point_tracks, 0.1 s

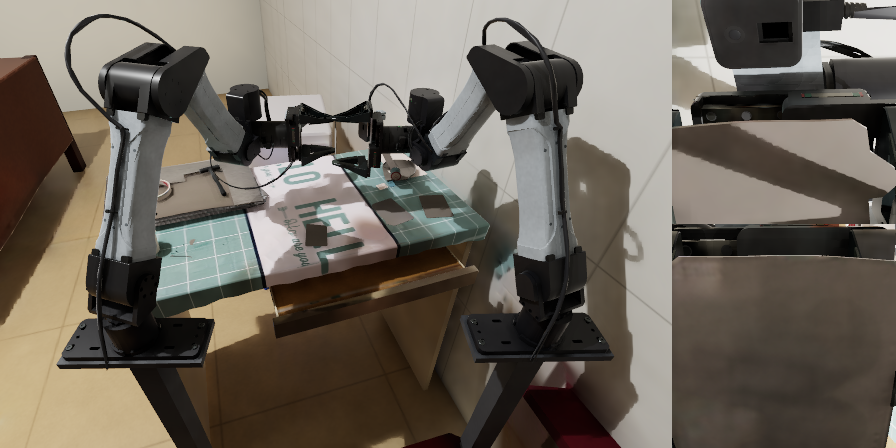R 5 -175 787, -100 1 -1, 1 80 60, 97. L -14 -191 807, 100 0 3, 1 -79 -61, 69. Camera 521, 1 -79 -62
0: (395.5, 139.8, 0.789)
1: (338.4, 113.3, 0.752)
2: (338.5, 165.4, 0.822)
10: (273.4, 134.8, 0.803)
11: (329.5, 114.9, 0.780)
12: (329.4, 153.7, 0.834)

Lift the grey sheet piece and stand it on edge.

0: (396.2, 138.9, 0.788)
1: (339.1, 113.4, 0.752)
2: (339.0, 163.6, 0.820)
10: (273.4, 134.8, 0.803)
11: (329.5, 116.0, 0.781)
12: (329.4, 152.7, 0.832)
